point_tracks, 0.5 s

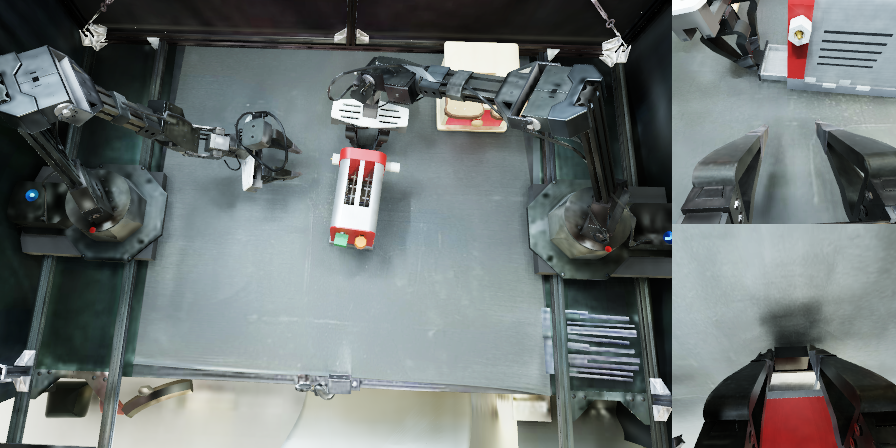R 63 -166 1094, -2 43 90, 99 15 -5, 30. L -81 -126 1049, 88 13 46, 0 96 -27, 41. Camera 1035, -1 -26 -97
0: (369.7, 111.2, 0.986)
1: (354.0, 145.0, 1.096)
2: (377.1, 148.2, 1.093)
10: (240.3, 151.6, 0.994)
11: (296.5, 176.8, 1.041)
12: (297.0, 149.0, 1.058)

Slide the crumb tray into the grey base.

0: (367.6, 123.4, 0.980)
1: (359.0, 157.5, 1.089)
2: (368.3, 158.8, 1.088)
10: (240.3, 151.6, 0.994)
11: (296.4, 177.0, 1.041)
12: (297.0, 148.9, 1.058)
